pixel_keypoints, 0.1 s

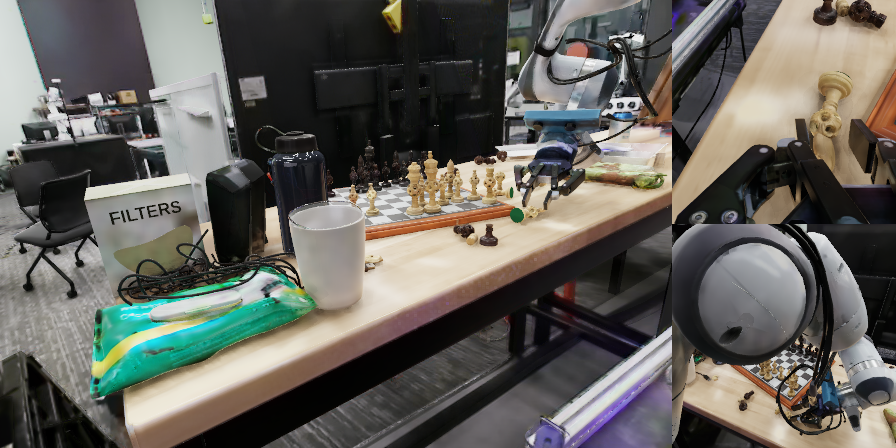R 406 -45 763, -51 76 -40, -74 -16 65, 36. Camera 266, -8 -94 -32

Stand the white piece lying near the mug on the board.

R720393459711464480685459483
